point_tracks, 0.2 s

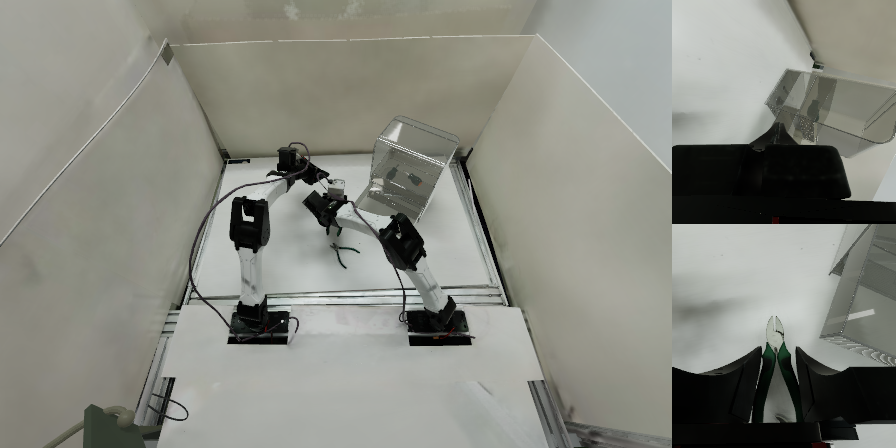R 8 -56 1061, 24 -37 90, 97 14 -20, 42. L -45 -207 1071, 64 -28 71, 39 -68 -62, 0. Camera 954, -2 -52 -85
0: (330.4, 221.0, 0.954)
1: (330.5, 209.4, 1.068)
2: (345.4, 211.3, 1.055)
10: (303.7, 178.3, 0.986)
11: (325.9, 171.6, 1.065)
12: (324.1, 175.5, 1.078)

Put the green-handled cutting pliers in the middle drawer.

0: (329.9, 210.7, 0.888)
1: (334.0, 199.5, 0.998)
2: (339.1, 200.3, 0.995)
10: (303.7, 178.2, 0.986)
11: (325.9, 171.6, 1.065)
12: (324.1, 175.5, 1.078)
